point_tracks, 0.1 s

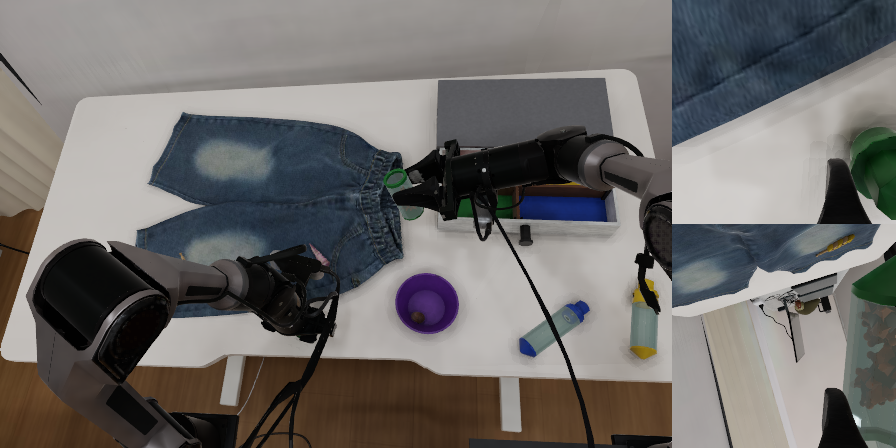R 103 -54 753, -88 16 45, -18 75 -63, 35. L -60 173 844, 14 42 90, 94 23 -25, 39. Camera 856, -14 -41 -90
0: (485.7, 171.5, 0.699)
1: (406.4, 175.5, 0.770)
2: (402.8, 201.5, 0.736)
10: (283.4, 307.7, 0.736)
11: (316.7, 331.7, 0.837)
12: (284.0, 321.9, 0.852)

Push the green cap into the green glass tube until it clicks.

0: (485.7, 171.6, 0.699)
1: (405.3, 183.5, 0.759)
2: (404.0, 193.0, 0.747)
10: (283.5, 307.9, 0.737)
11: (317.0, 331.9, 0.837)
12: (283.9, 321.9, 0.852)
